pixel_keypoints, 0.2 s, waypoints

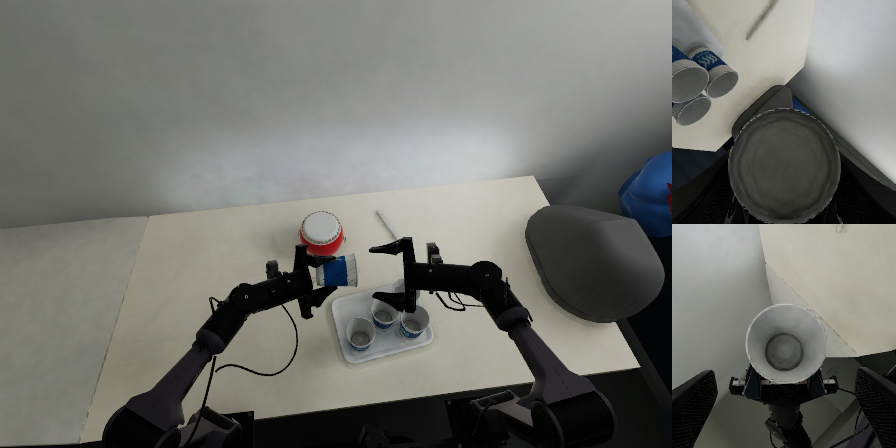R 93 108 822, -89 -1 46, 9 97 21, 99. L -15 112 846, 76 -18 63, -6 -98 -20, 63. Camera 1067, -2 -56 -83

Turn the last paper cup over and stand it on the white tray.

R596578496539530493542611496 L448596493492550492494595491
